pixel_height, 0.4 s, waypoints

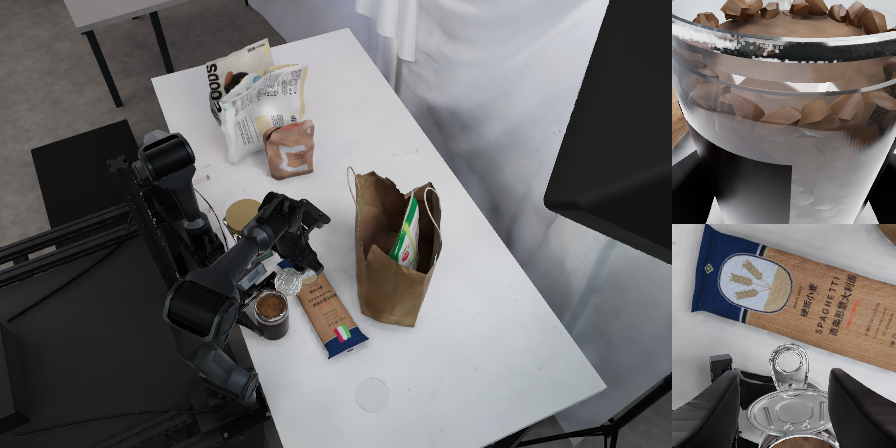R -86 1039 653, 6 99 13, 73 5 -68, 44. L -149 1178 582, 68 40 -61, -66 -3 -75, 74. Camera 1217, 0 81 59, 100 0 0

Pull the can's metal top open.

R297257192503494497501 L271319041499500499459
